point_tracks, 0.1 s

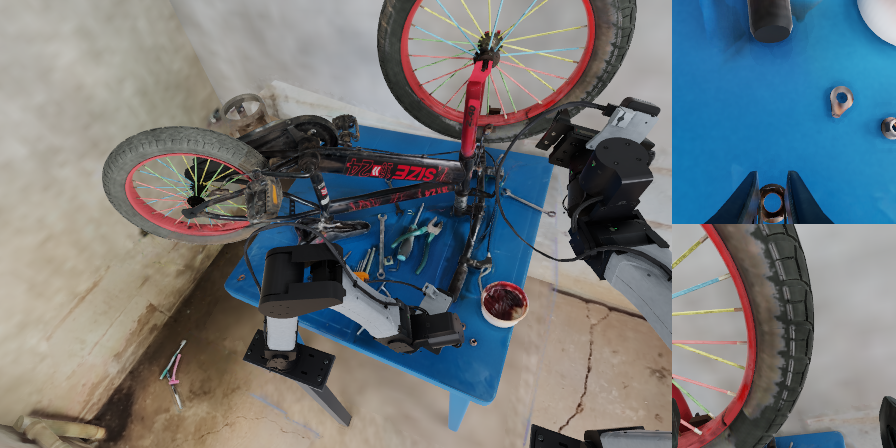R 427 -173 622, 33 -82 47, 94 31 -12, 97. L 231 243 895, 48 10 87, 80 35 -48, 14. Camera 960, -18 -58 -79
0: (591.0, 175.1, 0.567)
1: (556.2, 110.8, 0.629)
2: (628.1, 130.4, 0.615)
10: (417.7, 333.0, 0.791)
11: (438.9, 328.6, 0.887)
12: (425.6, 321.7, 0.904)

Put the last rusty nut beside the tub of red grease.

0: (591.0, 175.2, 0.566)
1: (556.2, 110.7, 0.629)
2: (628.4, 130.4, 0.615)
10: (428.4, 342.8, 0.788)
11: (444.2, 330.4, 0.891)
12: (436.2, 326.7, 0.899)
